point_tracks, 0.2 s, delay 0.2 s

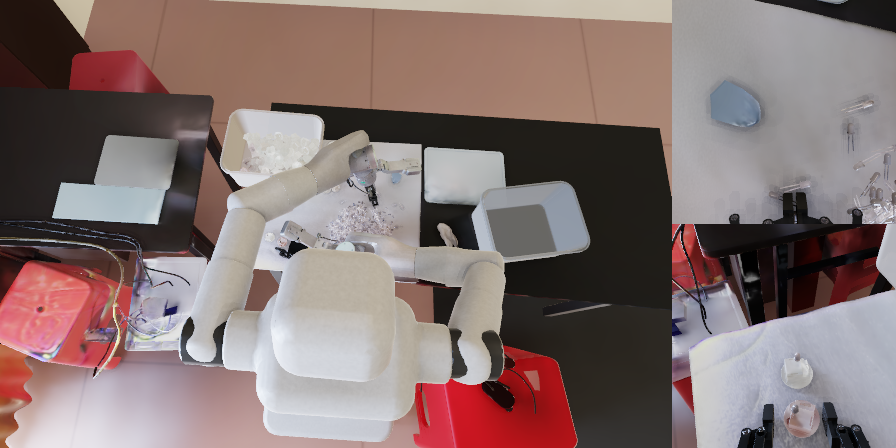R -153 55 1242, -77 -13 63, 38 -88 28, 40. L 116 -95 1302, 22 26 94, 17 94 -30, 2. Camera 1219, 2 -30 -95
0: (314.2, 249.8, 1.167)
1: (279.9, 252.0, 1.234)
2: (288.3, 233.8, 1.250)
10: (367.5, 179.3, 1.190)
11: (374.2, 196.5, 1.299)
12: (372.8, 189.9, 1.306)

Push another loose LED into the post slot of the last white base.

0: (320.7, 248.8, 1.140)
1: (285.5, 250.2, 1.207)
2: (294.7, 231.8, 1.224)
10: (364.9, 176.6, 1.160)
11: (374.0, 193.8, 1.268)
12: (372.7, 187.7, 1.274)
